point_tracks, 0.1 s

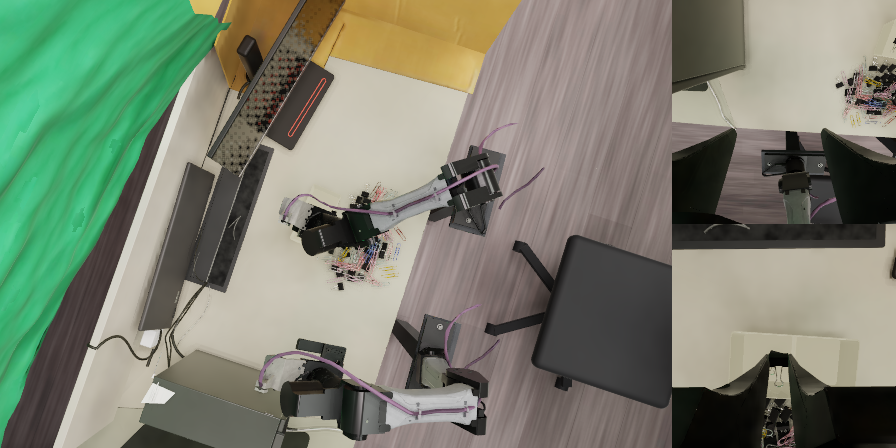R -73 -8 1375, -67 -21 71, 33 -94 3, 19. L -41 301 1134, -44 -6 89, 25 -97 6, 87. Camera 1461, 0 -6 -100
0: (339.1, 231.4, 1.289)
1: (304.0, 228.2, 1.374)
2: (309.1, 213.6, 1.375)
10: (342.8, 390.0, 1.027)
11: (322.6, 345.5, 1.137)
12: (309.5, 396.8, 1.131)

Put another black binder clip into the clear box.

0: (333.0, 238.1, 1.287)
1: (298.5, 230.4, 1.370)
2: (302.3, 221.0, 1.371)
10: (342.8, 390.0, 1.027)
11: (322.6, 345.5, 1.137)
12: (309.5, 396.8, 1.130)
